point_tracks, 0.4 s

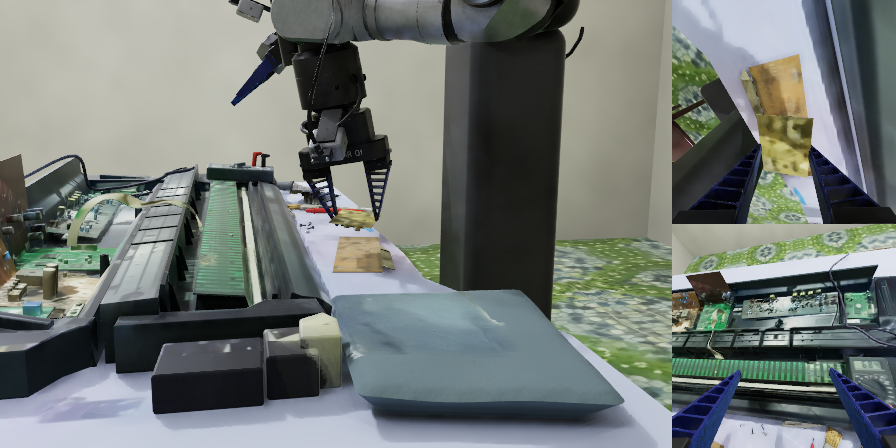R -165 -216 1326, -70 70 -14, -21 -3 98, 103. L 27 -10 1080, 18 96 21, -96 12 26, 55. Camera 259, 0 -98 -20
0: (288.8, 48.6, 1.343)
1: (241.6, 90.8, 1.266)
2: (235.0, 100.6, 1.387)
10: (340.6, 130.6, 1.055)
11: (329.9, 220.0, 1.090)
12: (382.2, 213.5, 1.070)

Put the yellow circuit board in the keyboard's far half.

0: (283.3, 27.3, 1.318)
1: (236.6, 60.2, 1.228)
2: (246.7, 98.7, 1.344)
10: (329.9, 85.2, 1.018)
11: (327.9, 167.8, 1.082)
12: (349.9, 170.2, 1.068)
